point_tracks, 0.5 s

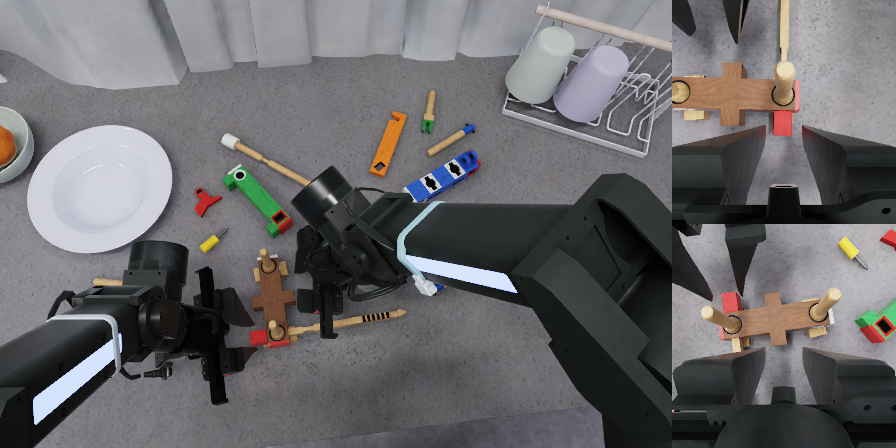R -50 82 696, -45 35 82, -3 -93 38, 35. L -119 155 696, 45 27 85, 20 90 -39, 33. Camera 756, 1 -38 -92
0: (339.7, 257.8, 0.597)
1: (299.8, 303.1, 0.686)
2: (299.6, 264.6, 0.706)
10: (188.4, 329.0, 0.594)
11: (252.2, 356.2, 0.685)
12: (247.2, 318.1, 0.706)

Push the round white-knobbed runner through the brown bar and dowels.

0: (342.5, 207.0, 0.618)
1: (303.6, 249.6, 0.714)
2: (313.2, 214.6, 0.734)
10: (176.7, 327.0, 0.577)
11: (243.7, 355.3, 0.669)
12: (239.0, 315.3, 0.689)
